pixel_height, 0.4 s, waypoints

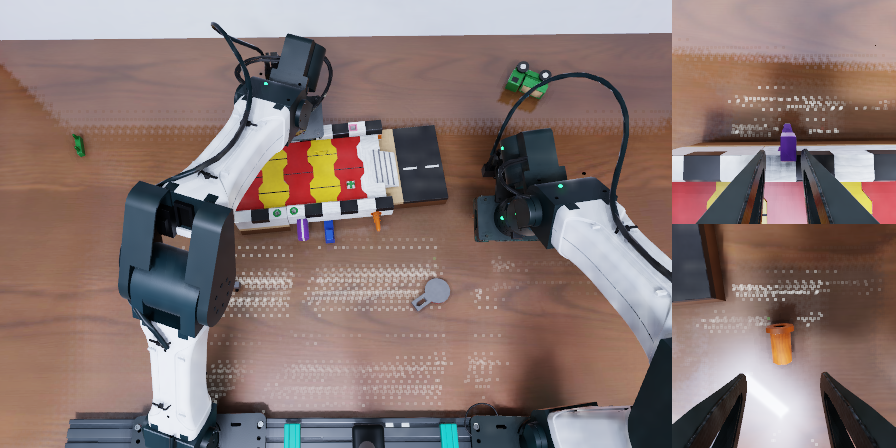R 242 722 275, 1 96 29, 100 -1 1, 52. L -93 709 459, -8 87 48, 100 4 9, 27. Camera 794, -2 93 35, 100 2 0

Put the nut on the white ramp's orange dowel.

R495222072500500500501 L290104135507500498501
